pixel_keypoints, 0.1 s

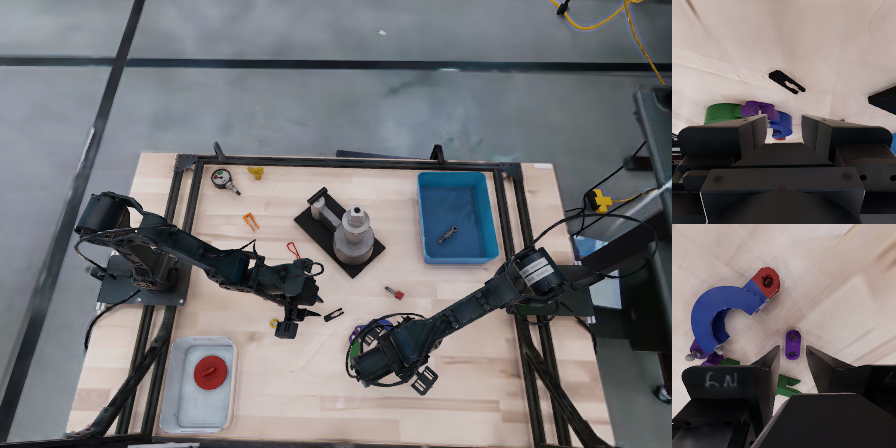R 132 318 960, -1 42 91, 73 62 -28, 28. L -46 198 976, 67 43 60, 20 -88 42, 28. Camera 1031, 1 -42 -91

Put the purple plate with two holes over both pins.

R564694505549695504562713506 L443599500483612499479637502
